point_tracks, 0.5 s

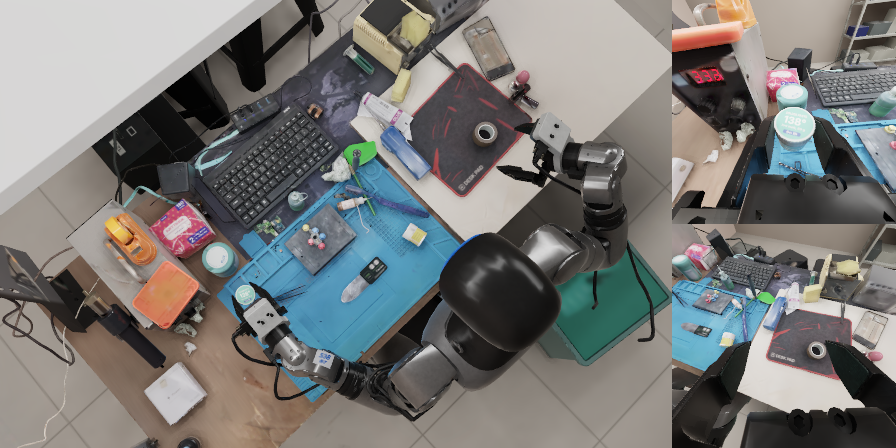R 322 -138 1053, -73 -21 65, 45 -86 24, 82. L -174 132 1092, -62 -64 44, 77 -61 20, 37. Camera 1201, 0 -21 -98
0: (577.4, 157.5, 0.975)
1: (500.9, 172.1, 1.041)
2: (522.0, 126.1, 1.065)
10: (281.1, 339.7, 1.039)
11: (256.3, 284.0, 1.098)
12: (232.3, 302.9, 1.086)

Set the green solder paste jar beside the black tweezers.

0: (577.4, 157.5, 0.975)
1: (500.9, 172.1, 1.041)
2: (522.1, 126.1, 1.065)
10: (287.3, 354.4, 1.050)
11: (257.8, 302.9, 1.106)
12: (249.2, 309.1, 1.103)
